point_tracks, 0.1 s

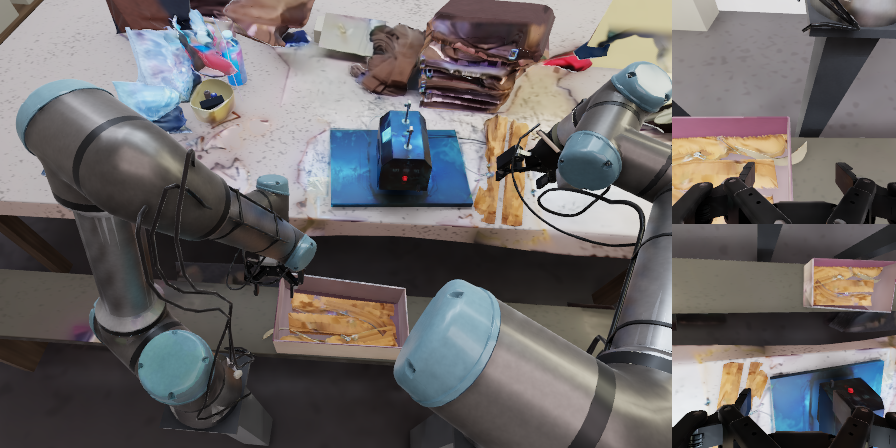R 384 -91 849, -17 33 93, -98 -17 -11, 88. L -162 188 1056, -5 91 41, -100 -6 1, 88. Camera 1158, 1 -55 -84
0: (555.2, 152.9, 0.738)
1: (540.5, 185.6, 0.855)
2: (493.3, 176.4, 0.843)
10: (274.1, 255.3, 1.007)
11: (254.2, 294.0, 1.056)
12: (295.0, 296.6, 1.055)

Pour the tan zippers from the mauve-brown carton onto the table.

0: (507.6, 176.8, 0.838)
1: (499.0, 213.2, 0.944)
2: (456.6, 203.4, 0.930)
10: (274.0, 255.2, 1.007)
11: (254.2, 294.0, 1.056)
12: (294.9, 296.5, 1.056)
